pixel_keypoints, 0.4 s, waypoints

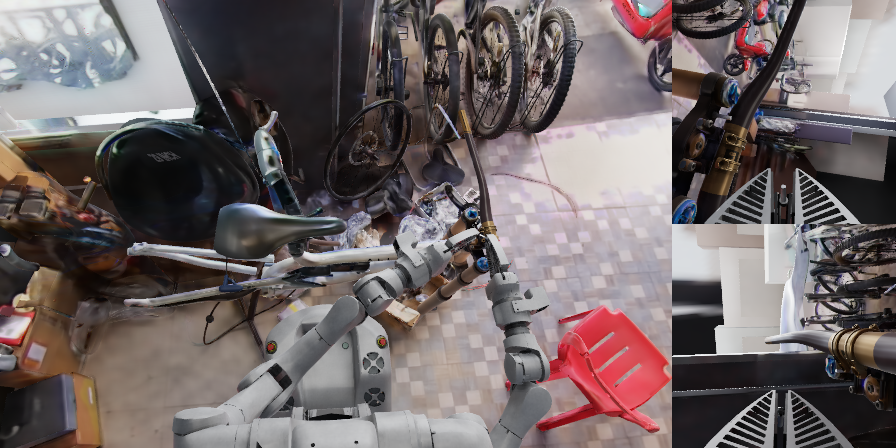R 411 44 1241, -8 -85 53, -2 53 85, 7. L 362 30 1244, 83 -41 39, 11 -56 -82, 17. Camera 2434, 1 -42 -91

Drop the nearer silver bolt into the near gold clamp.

R672582499657520504657524499 L592551509630520506621527513
